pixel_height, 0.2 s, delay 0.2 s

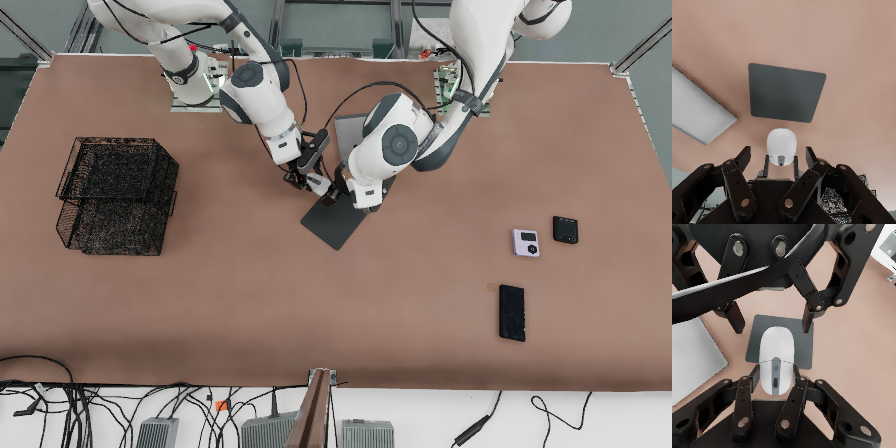R -62 782 395, 33 92 -20, -53 0 -85, 55. L -7 755 365, -34 92 21, -51 1 -86, 87. Camera 931, 0 95 32, 100 0 0

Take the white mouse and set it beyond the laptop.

R314180151499500500460 L347183224499500499501
